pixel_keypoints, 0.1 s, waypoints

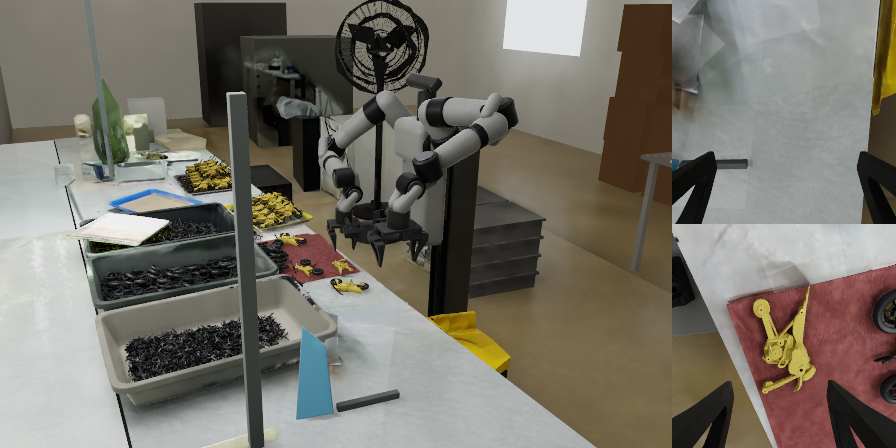R 27 77 1972, 1 94 35, -98 9 -20, 59. L 151 88 1466, 0 93 36, 94 -12 31, 89. Camera 829, 0 -94 -34

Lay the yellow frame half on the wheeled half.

R508493503517542502498544503 L562485499580548500540558500
